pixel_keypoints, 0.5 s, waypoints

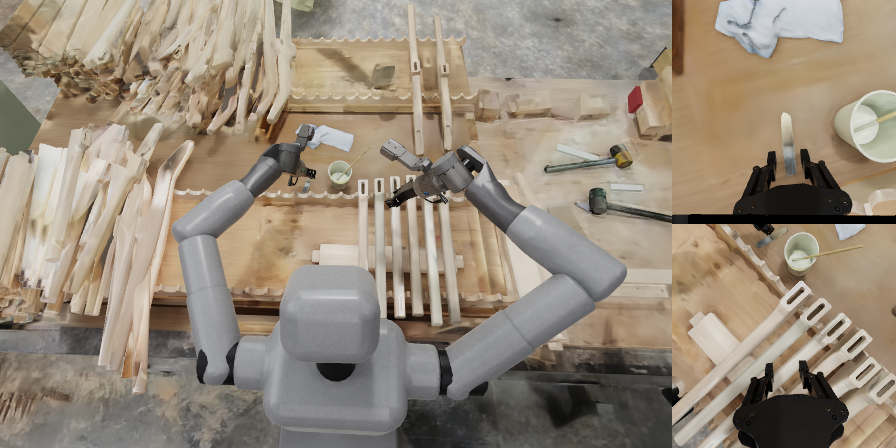R 157 -72 1102, -37 15 92, 65 -66 37, 33. L -101 -164 1334, 12 3 99, 97 21 -13, 31. Camera 1117, -1 -50 -87

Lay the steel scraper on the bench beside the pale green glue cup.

R581446500550471499563451501 L448408407468422415449415416
